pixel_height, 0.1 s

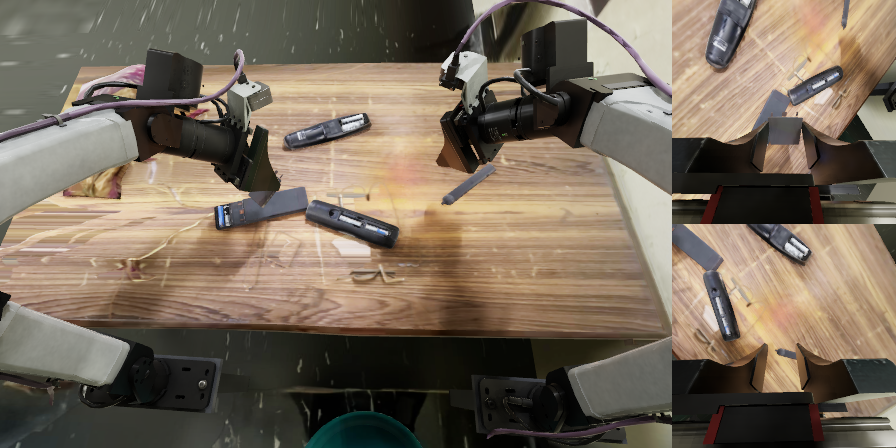R 173 497 367, -59 69 42, 60 2 80, 45. L -144 518 335, 67 70 25, 62 -34 -70, 52. Camera 628, -4 91 42, 100 4 0

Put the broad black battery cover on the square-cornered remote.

R464163097504459454501 L236193089512539540481
